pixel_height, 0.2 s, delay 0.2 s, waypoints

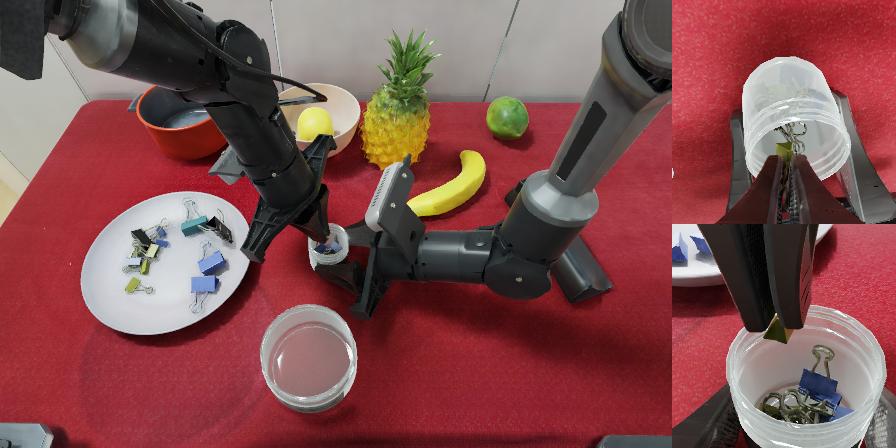R -9 433 268, -84 44 31, 35 1 94, 51. L -27 379 266, 32 95 -4, 45 -11 89, 3. Camera 458, -1 81 59, 100 1 0

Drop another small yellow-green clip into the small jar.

R333254026500500500495 L325228080502499498497
